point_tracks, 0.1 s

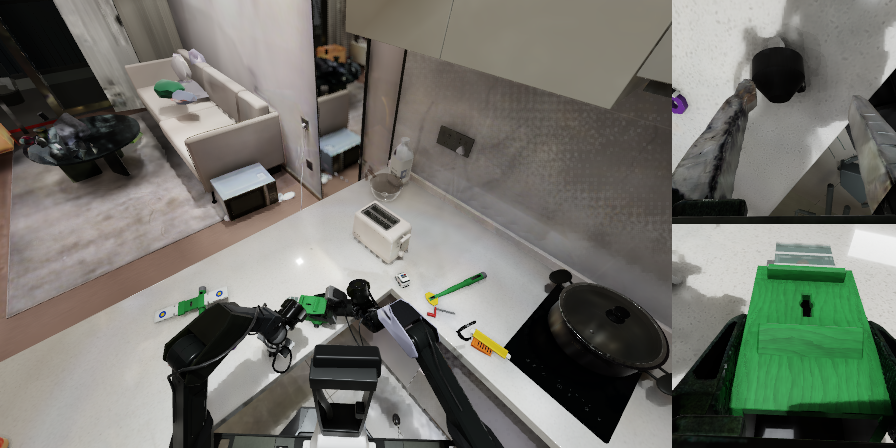R -73 287 982, -94 6 32, 19 -71 68, 66. L -188 376 880, -17 51 84, 84 52 -14, 61. Camera 966, 0 -70 -72
0: (347.9, 307.5, 0.943)
1: (311.9, 317.7, 0.953)
2: (317.8, 295.3, 1.011)
10: (275.3, 337.9, 0.779)
11: (286.5, 352.0, 0.874)
12: (265.4, 337.0, 0.886)

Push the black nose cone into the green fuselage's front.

0: (347.9, 307.5, 0.943)
1: (312.4, 315.9, 0.957)
2: (317.4, 297.0, 1.006)
10: (273.0, 336.9, 0.780)
11: (283.7, 350.7, 0.876)
12: (262.3, 335.8, 0.886)
